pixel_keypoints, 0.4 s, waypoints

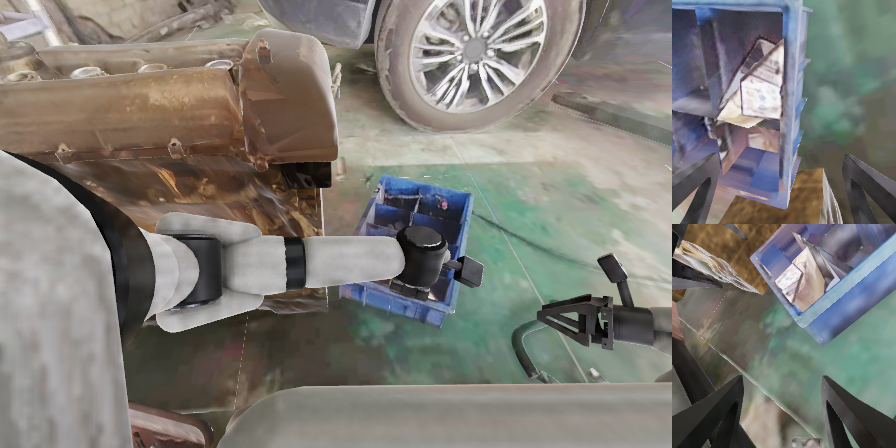R 374 158 588, -76 1 65, 65 -1 76, 49. L 154 104 663, 11 49 87, -33 84 -43, 79. Base. Camera 752, -2 -71 -71

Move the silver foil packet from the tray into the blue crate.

done
